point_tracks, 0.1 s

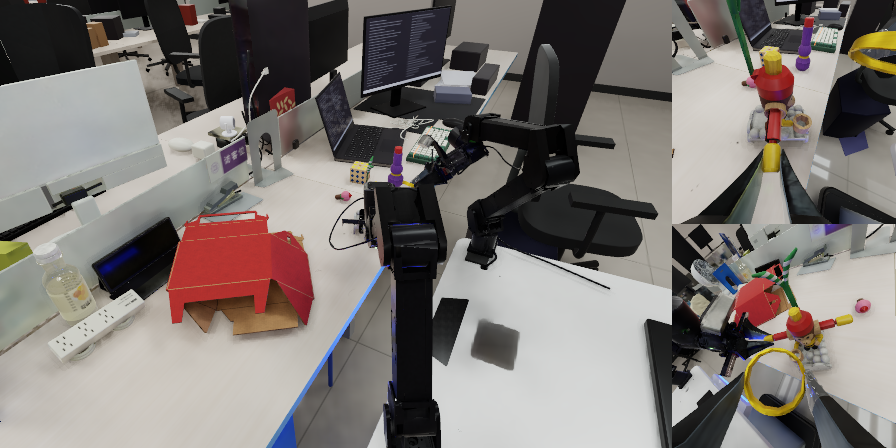R 214 -107 1038, -86 49 11, 2 -18 98, 63. L 104 -12 1031, 5 -13 99, 100 4 -4, 16. Camera 688, 0 -81 -59
0: (456.7, 160.9, 1.026)
1: (419.3, 185.1, 0.998)
2: (413.5, 182.6, 1.079)
10: (378.0, 225.8, 0.913)
11: (382.2, 219.9, 1.031)
12: (368.4, 219.3, 1.032)

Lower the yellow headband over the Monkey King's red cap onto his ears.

0: (456.7, 160.9, 1.026)
1: (417.8, 184.5, 1.018)
2: (414.9, 183.2, 1.058)
10: (378.2, 223.9, 0.917)
11: (378.9, 218.1, 1.036)
12: (371.3, 217.8, 1.036)
